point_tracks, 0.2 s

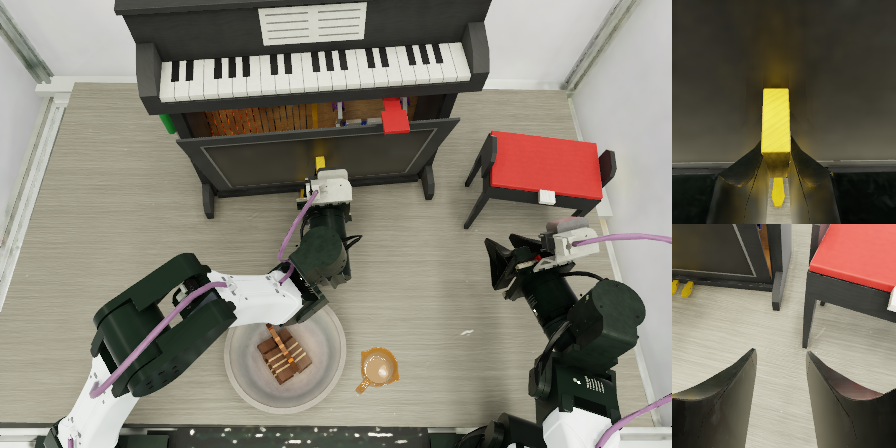R 251 28 709, -27 -79 55, 96 -22 15, 40. L -26 -84 804, -10 -93 34, 99 -9 6, 14. Camera 826, 2 -43 -90
0: (543.6, 314.2, 0.643)
1: (484.7, 247.2, 0.704)
2: (520.7, 238.2, 0.714)
10: (327.7, 241.2, 0.763)
11: (330.7, 173.9, 0.805)
12: (310.9, 175.5, 0.803)

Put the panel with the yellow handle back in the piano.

0: (568.8, 298.3, 0.631)
1: (513.1, 227.4, 0.692)
2: (551.4, 220.7, 0.697)
10: (328.3, 233.7, 0.759)
11: (327.6, 169.6, 0.810)
12: (316.0, 170.5, 0.809)
